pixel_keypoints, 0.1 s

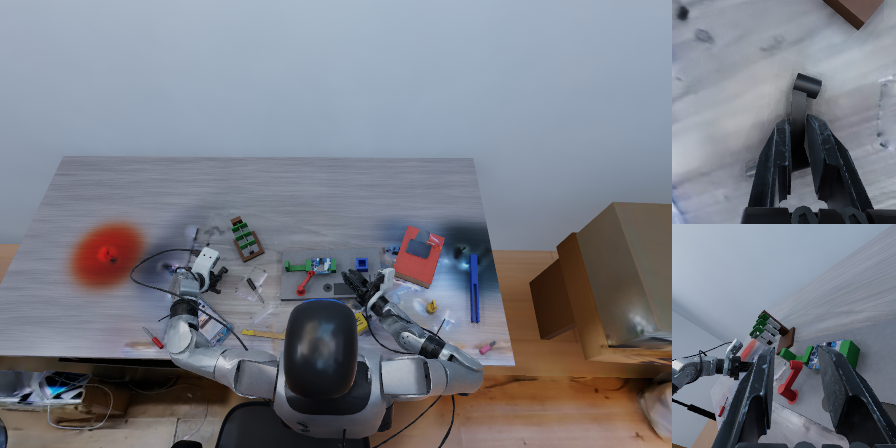R 32 129 984, -66 -63 40, 53 -1 85, 29. L -354 159 1111, 20 4 98, 93 32 -20, 10. Camera 1049, -2 -50 -87

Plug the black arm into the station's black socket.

R521625494482583499498573498 L356582479382577482376573480
